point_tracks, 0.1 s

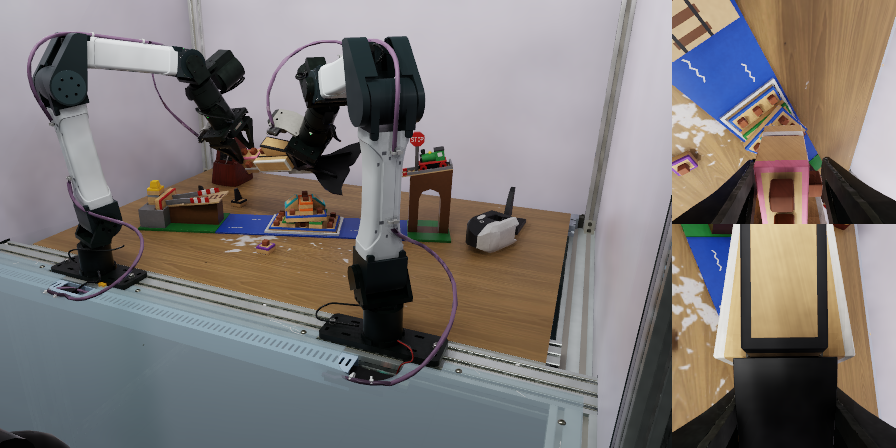R -70 -141 1200, -26 44 86, 43 -75 51, 39. L -212 -167 1288, 41 68 61, 45 -73 51, 41. Camera 503, 0 -93 -37
0: (316.3, 126.1, 1.096)
1: (297.2, 168.3, 1.185)
2: (309.7, 149.4, 1.215)
10: (216.4, 110.7, 1.215)
11: (251.4, 143.5, 1.304)
12: (237.5, 161.0, 1.273)

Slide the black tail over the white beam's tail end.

0: (315.8, 125.1, 1.096)
1: (298.3, 165.0, 1.188)
2: (308.1, 150.5, 1.211)
10: (209.1, 101.7, 1.197)
11: (245.0, 135.2, 1.287)
12: (231.2, 152.7, 1.256)
